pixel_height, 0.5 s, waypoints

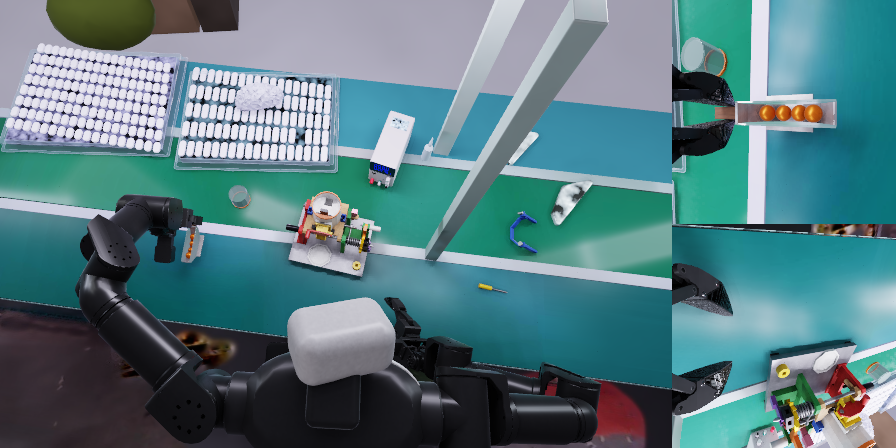R 140 1330 201, -35 69 63, 31 -55 77, 58. L -456 1299 474, 3 96 27, -99 0 10, 16. Camera 1389, 0 94 34, 100 0 0

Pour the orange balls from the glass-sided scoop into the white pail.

R383309058500500500501 L244186184508560496484
